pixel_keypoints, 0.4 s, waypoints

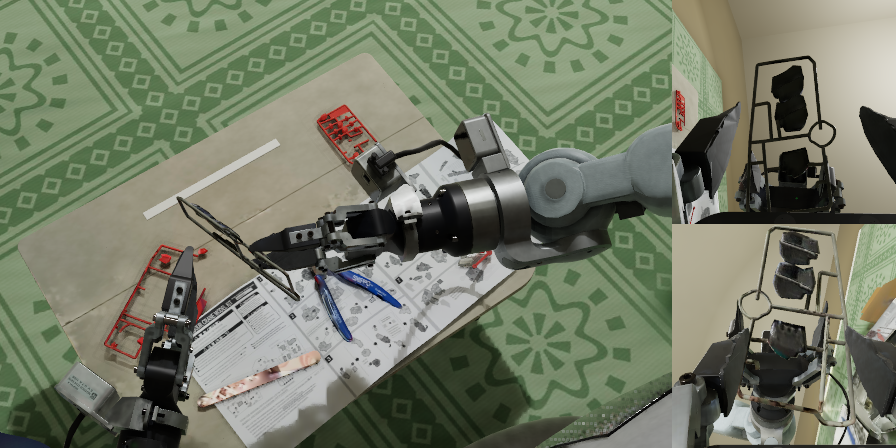R -68 28 807, -97 18 -14, -9 28 96, 61. L -130 40 788, 16 -91 38, 13 -36 -92, 75. Camera 950, 0 -45 -89

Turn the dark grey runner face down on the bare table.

R554516496428529516425551466 L321766500354539498356591503
